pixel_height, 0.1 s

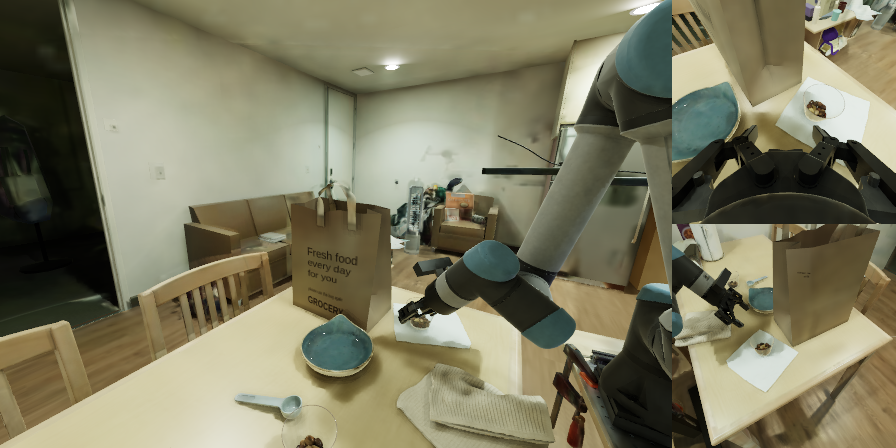R 212 384 599, -23 77 59, 93 -1 37, 85. Camera 485, 0 23 97, 100 -1 0

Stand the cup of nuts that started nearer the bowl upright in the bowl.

R431313090510538502501
